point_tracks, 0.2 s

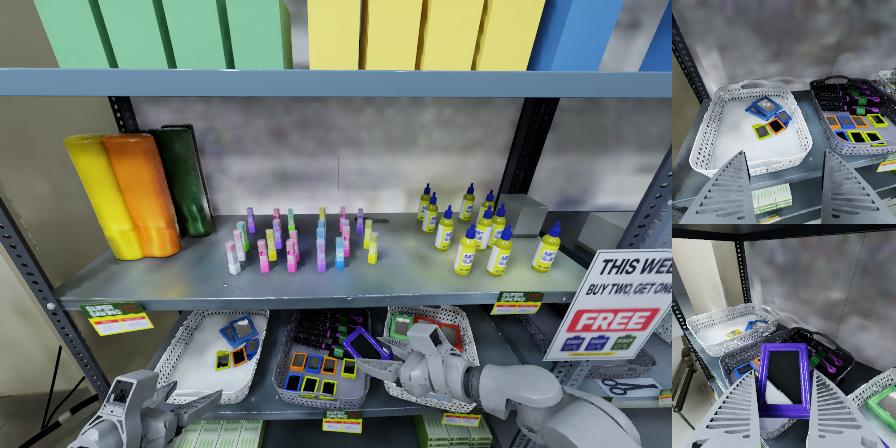R 86 310 656, -63 14 76, 70 -32 64, 73. L -307 366 591, 13 18 97, 99 8 -15, 99. Base. Camera 749, 0 -89 -45
0: (413.5, 364.6, 0.565)
1: (359.1, 364.7, 0.627)
2: (382.6, 340.8, 0.686)
10: (151.2, 420.6, 0.474)
11: (220.2, 396.5, 0.582)
12: (170.6, 386.8, 0.600)
base: (0.000, 0.000, 0.000)

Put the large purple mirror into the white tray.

0: (392.8, 365.2, 0.542)
1: (337.9, 379.2, 0.581)
2: (353.3, 349.1, 0.645)
10: (151.2, 420.4, 0.474)
11: (220.4, 396.5, 0.582)
12: (170.3, 386.8, 0.600)
